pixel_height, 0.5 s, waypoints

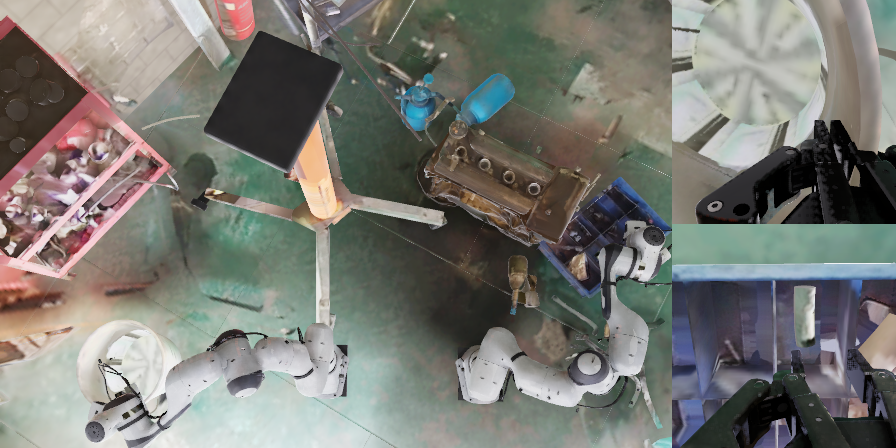R 821 2388 391, 0 100 -1, -78 -1 -63, 37. L -969 2263 -150, -7 98 19, 44 20 -87, 8. Camera 2567, -10 97 22, 99 10 0

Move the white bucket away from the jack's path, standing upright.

R618254178500500500499 L129411291500499499492
